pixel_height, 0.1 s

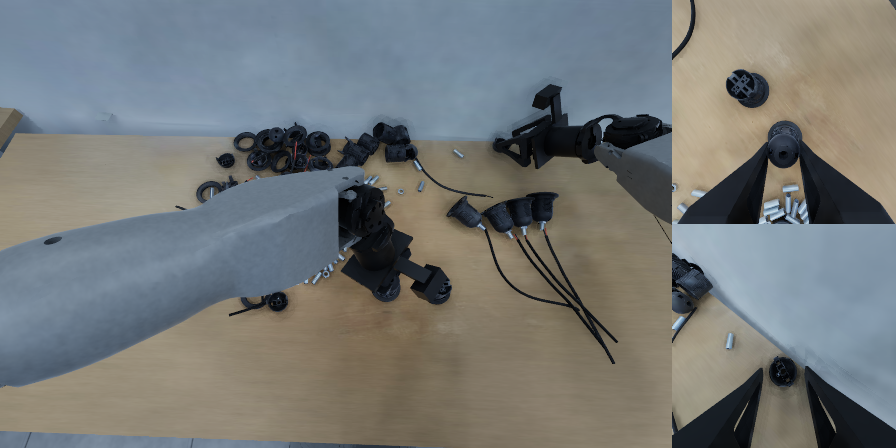R 379 534 449, -45 67 59, 79 0 61, 49. L 87 520 133, 34 92 -21, -61 4 -79, 36. Base. Head 0 62. Camera 573, -1 91 42, 100 1 0

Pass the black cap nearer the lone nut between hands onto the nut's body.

R506142031500500500501 L389280052500500500487 B500500500 E500500
